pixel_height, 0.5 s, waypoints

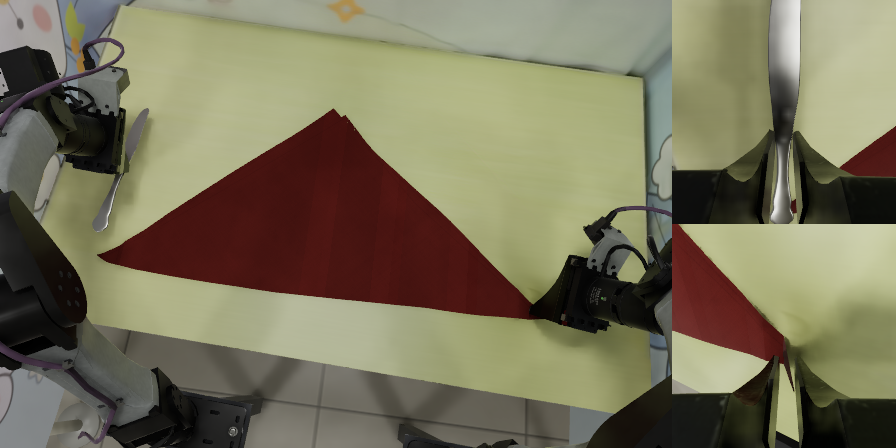R 321 781 116, -37 87 34, 89 43 -13, 12. L -357 750 349, 10 92 39, 98 -2 -20, 15. Camera 802, 0 95 31, 100 0 0

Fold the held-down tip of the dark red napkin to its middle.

R539309021500499501499 L119163052500500500485
